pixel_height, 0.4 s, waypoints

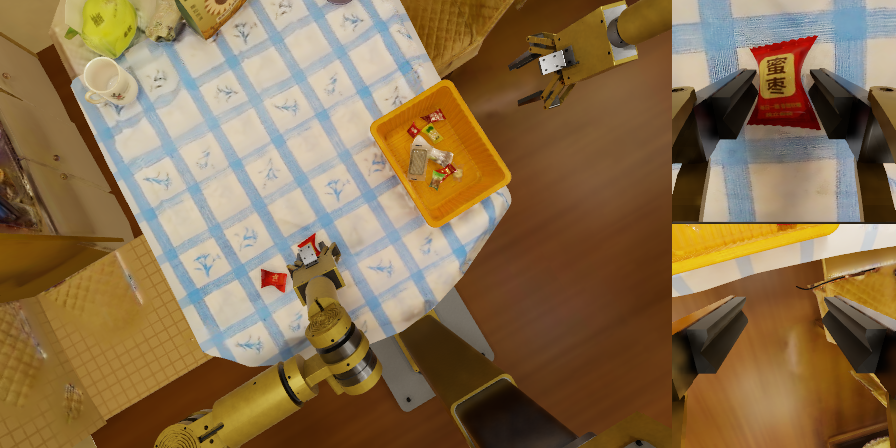R 362 737 312, -14 99 10, -29 -13 95, 59. L -54 875 -22, -12 96 24, 90 0 44, 42. Camera 908, 0 100 5, 100 0 0

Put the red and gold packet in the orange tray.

R520084171500500500501 L365222141521517493458
